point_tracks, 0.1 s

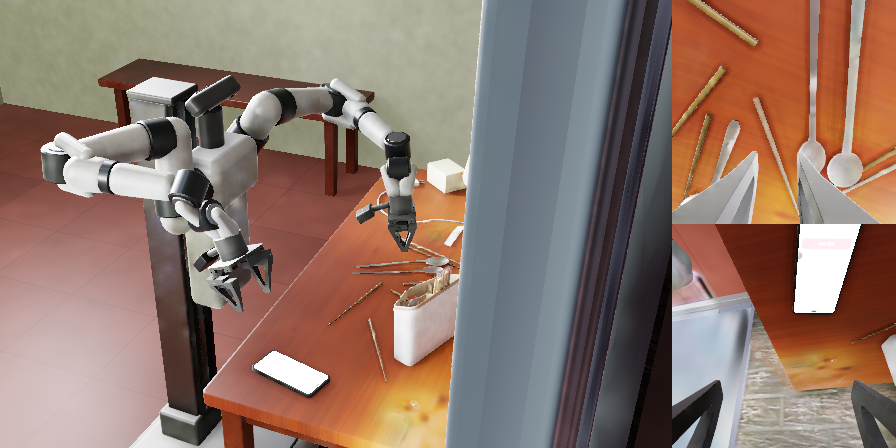R -165 143 1647, 35 91 23, 57 -40 71, 80. L 167 52 2047, 10 93 36, 7 -37 93, 25. Base. Camera 1133, 0 -87 -49
0: (229.4, 241.6, 1.619)
1: (235.7, 308.7, 1.611)
2: (268.5, 285.2, 1.683)
10: (400.7, 199.5, 2.004)
11: (404.1, 241.8, 2.068)
12: (404.2, 249.1, 2.026)
base: (0.000, 0.000, 0.000)

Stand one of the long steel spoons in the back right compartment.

0: (229.4, 241.6, 1.619)
1: (235.6, 308.8, 1.611)
2: (268.6, 285.2, 1.683)
10: (409.7, 199.4, 2.035)
11: (406.9, 239.1, 2.108)
12: (409.2, 247.3, 2.068)
